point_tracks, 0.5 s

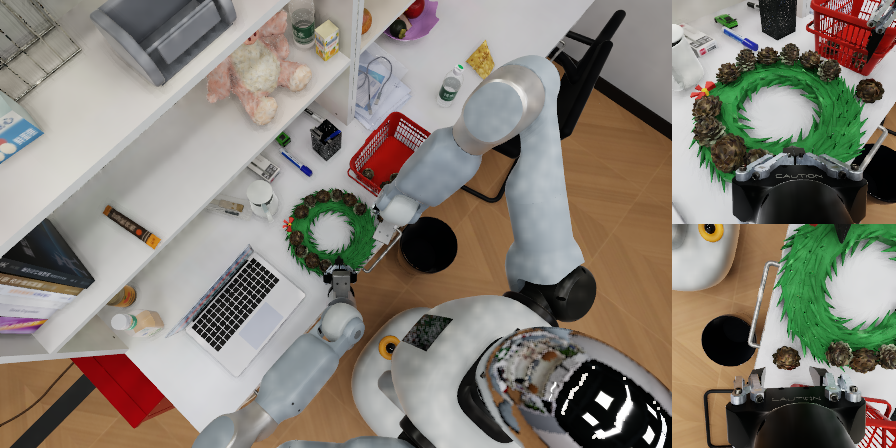R 150 -24 1190, 3 7 100, -89 -45 6, 59. L 9 100 1206, -2 -45 89, 100 -3 1, 0. Camera 1227, 0 -27 -96
0: (391.2, 211.9, 1.070)
1: (399.1, 221.9, 1.187)
2: (374.9, 210.0, 1.192)
10: (340.2, 280.9, 1.098)
11: (342.3, 257.7, 1.206)
12: (335.6, 257.9, 1.206)

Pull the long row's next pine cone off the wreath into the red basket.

0: (388.5, 213.5, 1.128)
1: (396.0, 222.5, 1.245)
2: (373.9, 211.7, 1.250)
10: (340.3, 281.0, 1.098)
11: (342.3, 257.7, 1.206)
12: (335.6, 257.9, 1.206)
